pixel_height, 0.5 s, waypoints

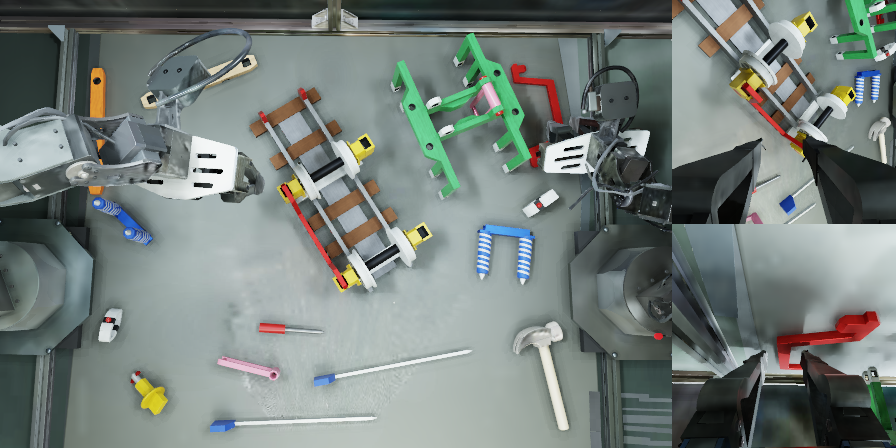R 372 830 267, -11 71 70, -99 0 -16, 31. L -101 630 124, 54 84 5, 84 -53 -15, 26. Camera 845, 1 99 13, 100 -1 0

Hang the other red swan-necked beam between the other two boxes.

R563124017500500501469 L247187215500500500501
